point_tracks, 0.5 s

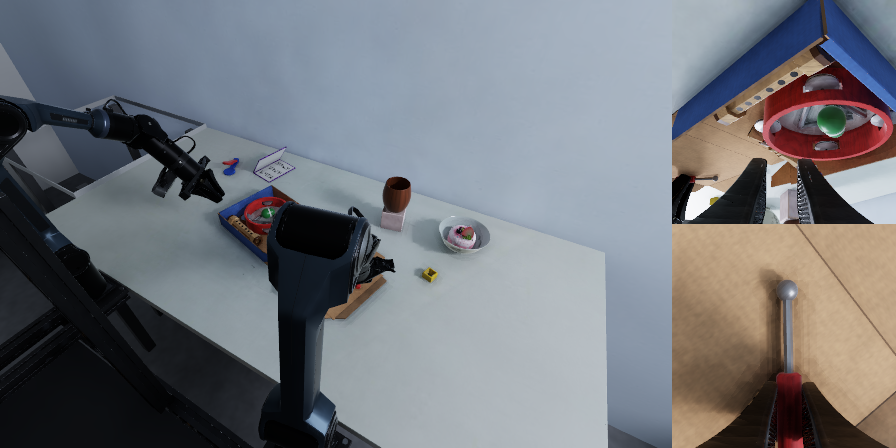R 49 130 808, 5 42 90, 99 -15 2, 12. L -308 -74 877, 58 62 53, 1 -66 75, 16. Camera 657, 0 -74 -67
0: (356.8, 262.4, 0.699)
1: (349.9, 279.6, 0.808)
2: (363.0, 277.6, 0.808)
10: (178.6, 162.4, 0.814)
11: (218.9, 191.3, 0.891)
12: (215.1, 199.6, 0.864)

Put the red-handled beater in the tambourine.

0: (355.1, 249.3, 0.682)
1: (350.7, 268.3, 0.790)
2: (359.2, 266.9, 0.790)
10: (169.6, 159.7, 0.816)
11: (211.0, 187.2, 0.897)
12: (207.9, 195.5, 0.870)
